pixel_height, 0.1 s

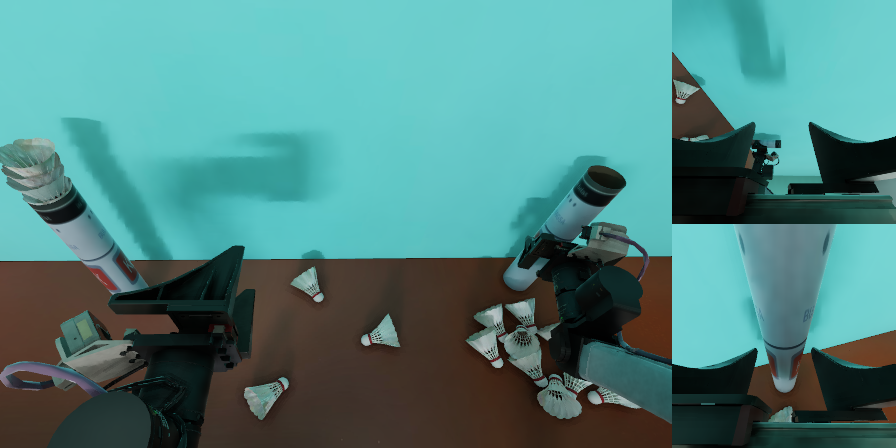R 460 536 413, 25 -1 97, 97 -1 -25, 87. L -97 341 201, -3 1 100, 1 -100 1, 86. Camera 703, 3 77 64, 100 -4 0

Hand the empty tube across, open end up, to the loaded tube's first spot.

R565249201503501499501 L237279362500500500501
